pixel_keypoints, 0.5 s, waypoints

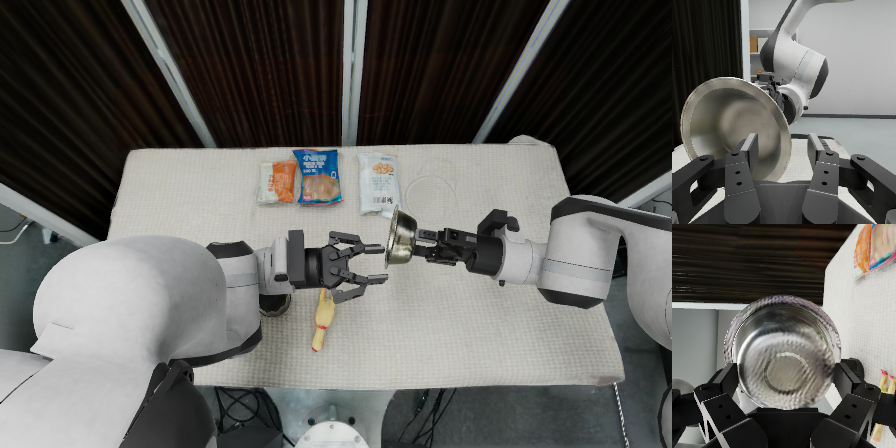R 151 36 725, -98 -18 8, 1 35 94, 83. L 77 74 699, 100 -6 2, 7 91 -41, 45. Camera 878, 1 -41 -91

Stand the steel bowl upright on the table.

R639542510582513517573536503 L488564511554583513549534513
